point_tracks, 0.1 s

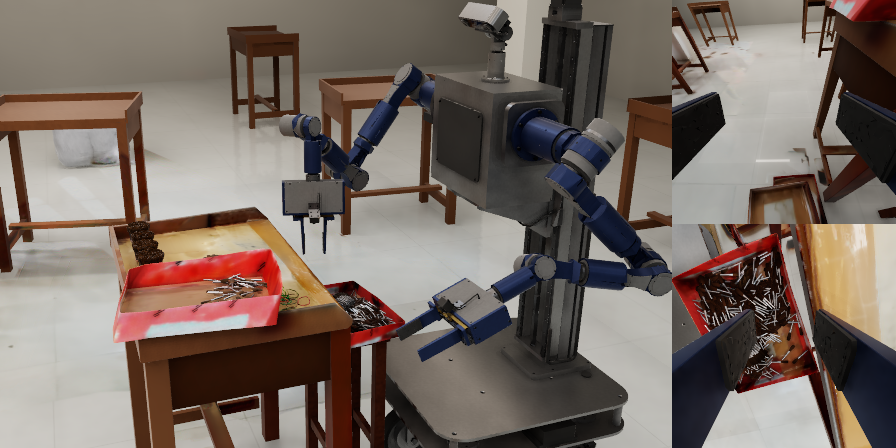R -56 61 1973, 1 98 19, -100 2 -9, 44. L 151 228 1509, -87 46 -19, -34 -28 90, 86. Camera 759, 0 -94 -34
0: (313.3, 201.1, 1.950)
1: (326.6, 247.7, 1.976)
2: (301.2, 248.4, 1.970)
10: (466.6, 312.2, 1.532)
11: (402.9, 331.1, 1.557)
12: (426.7, 354.2, 1.462)

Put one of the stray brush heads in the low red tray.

0: (299.1, 200.5, 1.933)
1: (312.1, 248.1, 1.956)
2: (286.6, 248.2, 1.953)
10: (466.6, 312.1, 1.532)
11: (402.9, 331.1, 1.557)
12: (426.7, 354.1, 1.462)
